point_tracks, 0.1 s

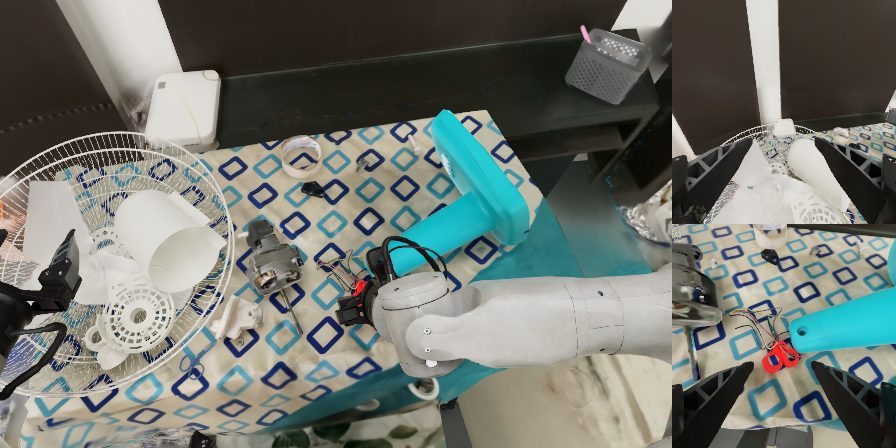R 59 119 771, -16 1 99, 95 -28 15, 76. L -370 21 586, 2 -71 70, 100 2 -1, 82. Camera 778, 0 -49 -87
0: (392.6, 309.7, 0.653)
1: (344.3, 306.4, 0.764)
2: (399.8, 288.6, 0.779)
10: (-17.8, 325.2, 0.502)
11: (76.6, 242.1, 0.586)
12: (-6.1, 240.4, 0.587)

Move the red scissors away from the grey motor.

0: (392.2, 308.1, 0.653)
1: (344.1, 304.6, 0.765)
2: (399.8, 287.2, 0.779)
